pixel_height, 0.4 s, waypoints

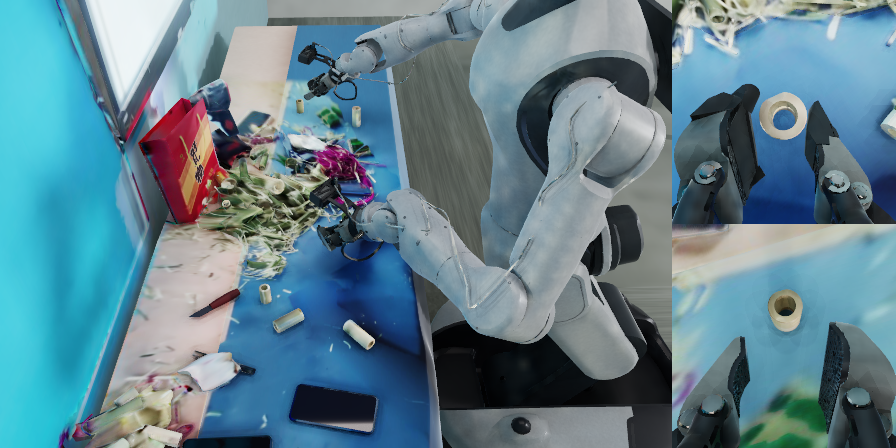R -90 870 1575, -72 64 25, 33 0 94, 41. L -24 879 937, -59 65 48, 63 0 77, 23. Camera 942, -1 67 74, 100 1 0

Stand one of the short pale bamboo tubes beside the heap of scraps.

R310094072500500500499 L323230060500500500492
